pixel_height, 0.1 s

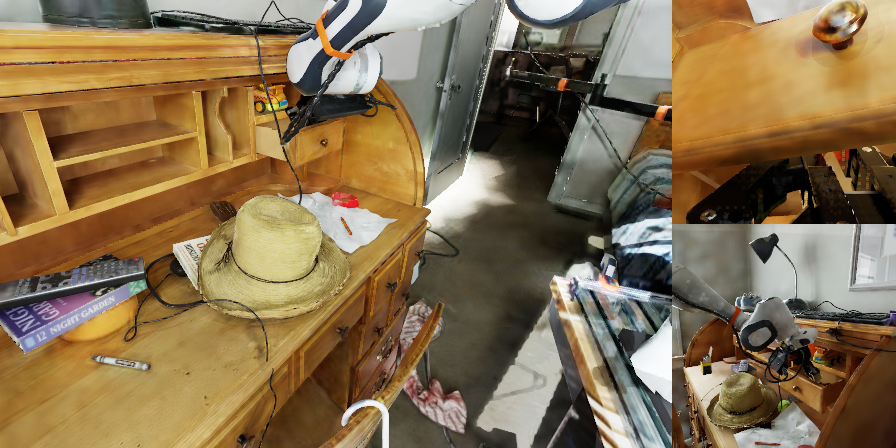R -72 243 928, -27 85 46, -82 5 -57, 14. Camera 439, 3 48 88, 100 -6 0

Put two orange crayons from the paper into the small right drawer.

R299132199498496500486
